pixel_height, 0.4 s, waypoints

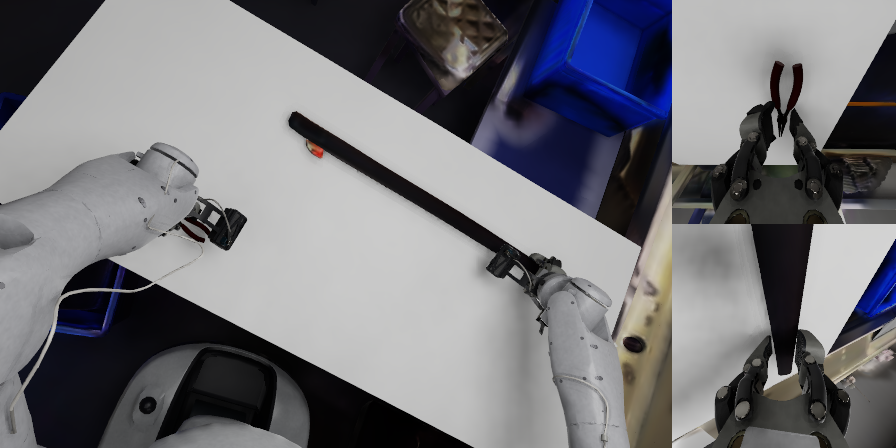R 673 913 71, 31 88 37, 43 -47 77, 32. L -105 886 154, 0 100 0, -46 0 -89, 18. Camera 950, 22 96 17, 98 -22 0

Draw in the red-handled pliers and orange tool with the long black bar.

R531276035488488506468 L215256065500500500482
